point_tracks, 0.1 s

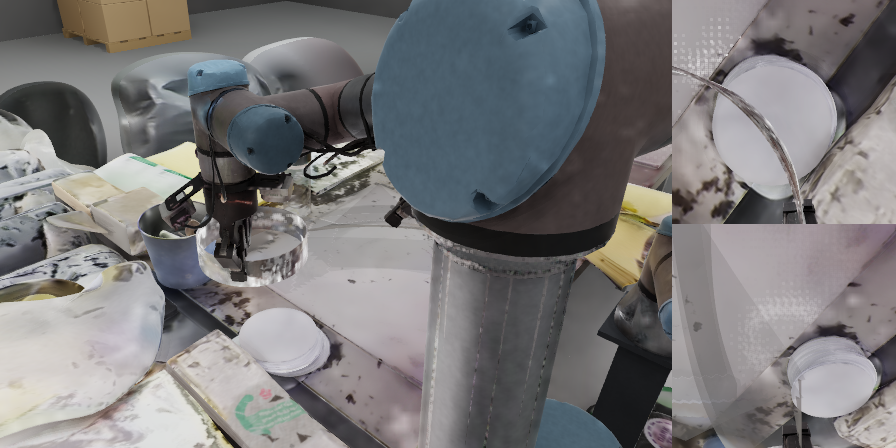R 95 -10 863, -62 65 44, -10 49 -87, 2. L -153 77 824, -1 86 51, -10 51 -85, 4. Camera 669, 1 -86 -52
0: (445.6, 166.4, 0.810)
1: (394.0, 214.5, 0.873)
2: (394.0, 220.9, 0.853)
10: (231.9, 206.0, 0.762)
11: (236.5, 277.5, 0.813)
12: (240.5, 268.4, 0.834)

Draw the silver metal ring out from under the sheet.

0: (454.1, 216.7, 0.785)
1: (400.6, 257.7, 0.857)
2: (400.6, 265.8, 0.841)
10: (253.4, 176.9, 0.846)
11: (257.3, 242.8, 0.899)
12: (259.1, 236.5, 0.916)
